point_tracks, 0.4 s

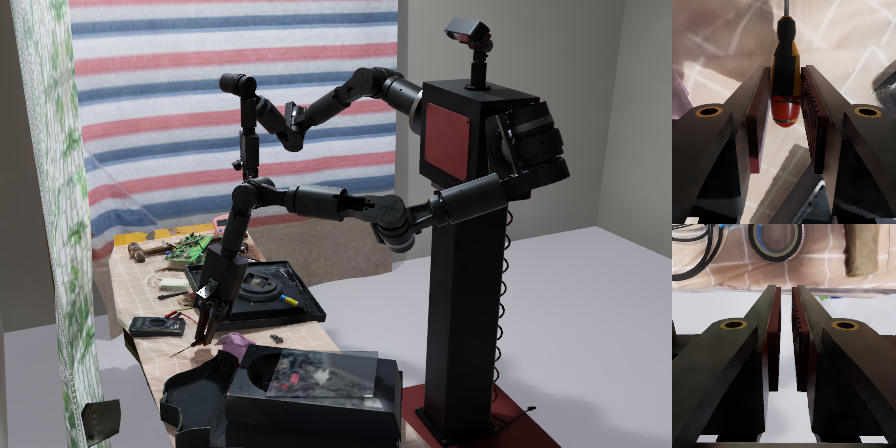R -263 -68 2268, -1 94 34, -32 -32 89, 6. L -307 260 1704, -31 89 34, -79 -44 42, 18. Camera 867, 0 -94 -34
0: (250.0, 164.6, 2.227)
1: (252.1, 203.4, 2.256)
2: (250.2, 200.9, 2.280)
10: (217.4, 291.5, 1.663)
11: (198.5, 331.7, 1.712)
12: (210.1, 339.8, 1.696)

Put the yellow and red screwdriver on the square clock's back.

0: (250.0, 164.6, 2.227)
1: (252.1, 203.4, 2.255)
2: (250.1, 200.7, 2.281)
10: (218.4, 281.6, 1.653)
11: (200.3, 323.1, 1.700)
12: (209.8, 329.6, 1.687)
